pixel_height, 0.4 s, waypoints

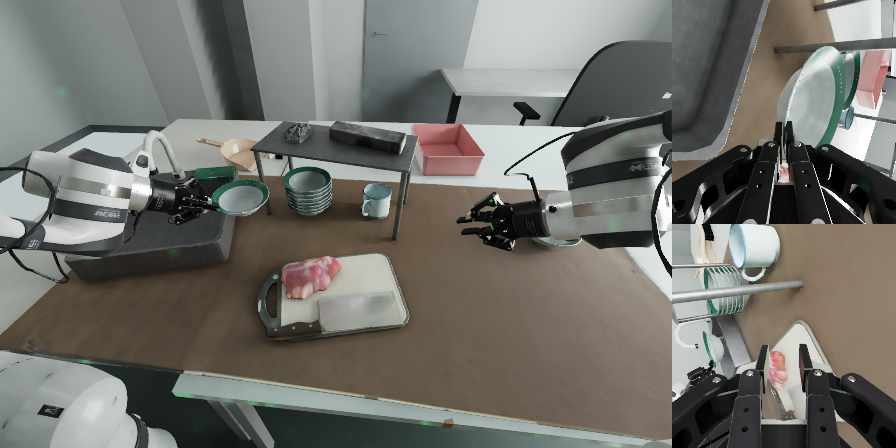R 294 450 513, -64 57 52, 43 82 -36, 29. L -337 455 613, 56 63 53, 52 -77 37, 6. Camera 623, -1 65 76, 100 2 0

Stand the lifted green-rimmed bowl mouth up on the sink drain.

R532232146498509497501 L163204149496478494494
